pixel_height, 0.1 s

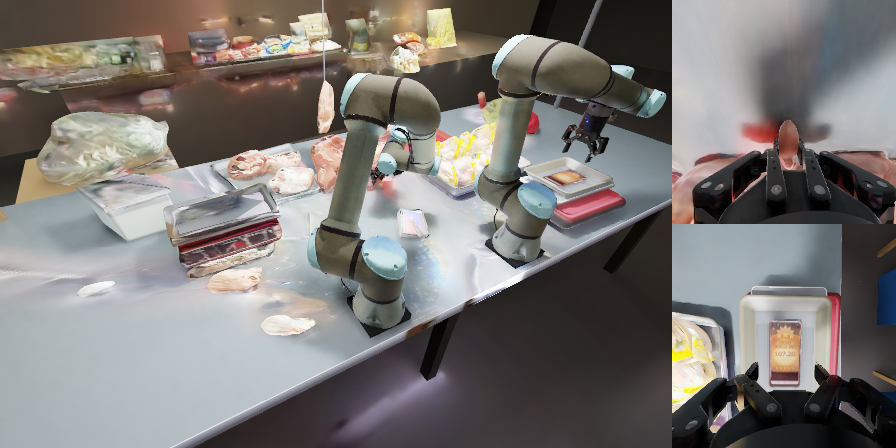R 926 598 1158, -1 100 0, 41 0 -91, 88. L 185 795 1310, -21 91 37, -88 -1 -47, 30. Camera 813, 0 63 78, 100 0 0

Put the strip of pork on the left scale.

R576157215500500500500 L377181021500500500470
